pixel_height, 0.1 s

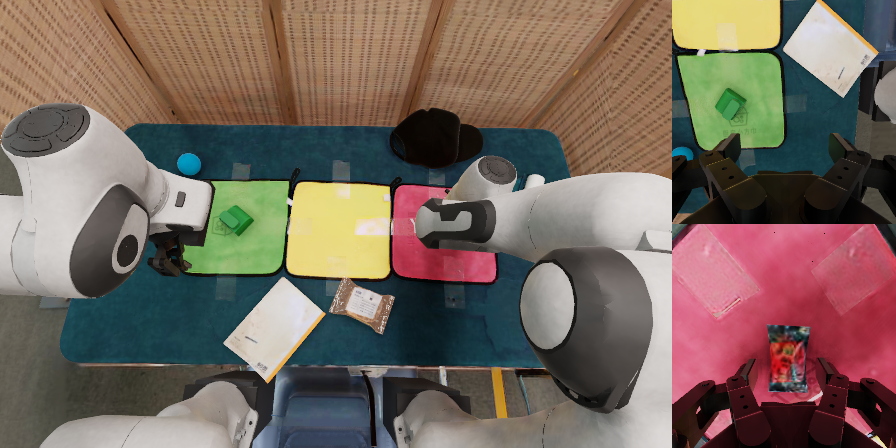R 297 858 307, 0 100 1, -67 0 -75, 57. L -260 568 179, -3 100 0, -6 0 -100, 85. Camera 879, 0 94 35, 100 0 0

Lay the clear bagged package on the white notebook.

R443228024500501500499
